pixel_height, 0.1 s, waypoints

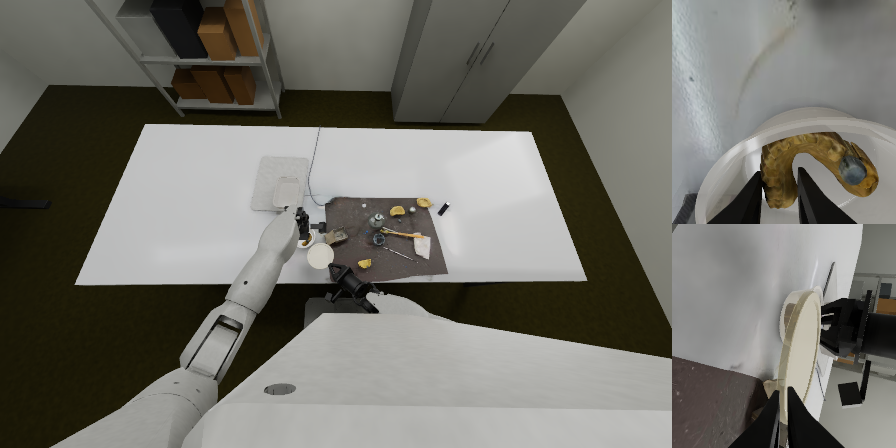R -15 823 132, -67 42 62, -31 -91 28, 5. L -141 879 279, 0 100 0, 0 0 -100, 21. Base. Head 0 69. Camera 893, 0 94 35, 100 0 0

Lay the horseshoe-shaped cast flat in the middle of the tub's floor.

R332266070501501500495 L303234014499501500513 B499500500
